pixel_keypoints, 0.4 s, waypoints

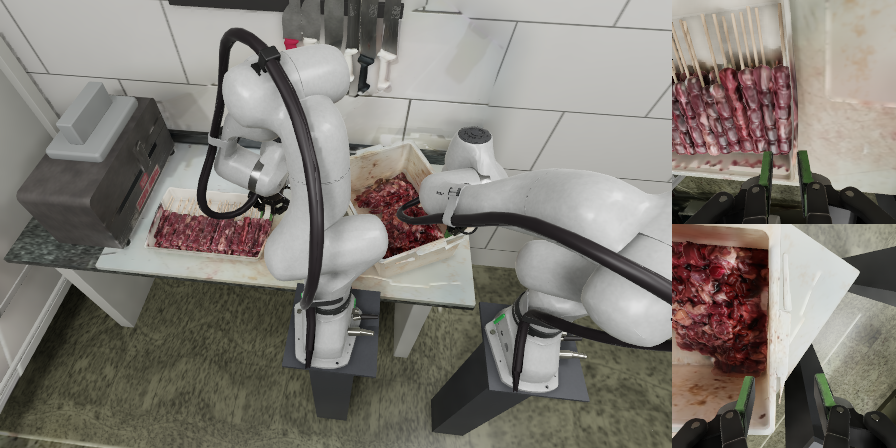R 297 7 1118, 2 57 82, 44 73 -51, 55. L -225 -30 1306, -23 59 78, 96 27 8, 25. Camera 1189, 1 -58 -81

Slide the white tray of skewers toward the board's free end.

R612465512594489512609523507 L435452512436490509426485510
